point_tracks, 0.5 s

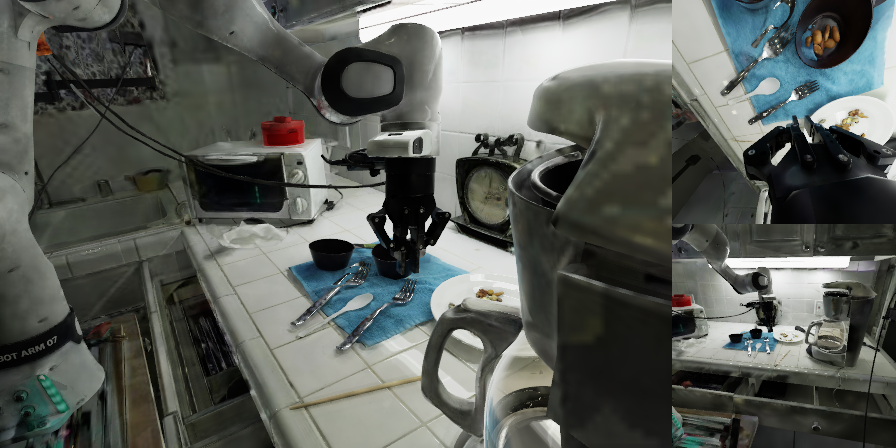R 114 65 617, 1 98 20, 97 -6 24, 19. Camera 374, -7 -93 -36
0: (409.6, 189.5, 0.594)
1: (396.4, 266.0, 0.613)
2: (418.9, 263.9, 0.622)

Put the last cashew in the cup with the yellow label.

0: (451.9, 202.2, 0.551)
1: (437.5, 285.9, 0.559)
2: (461.3, 284.1, 0.568)
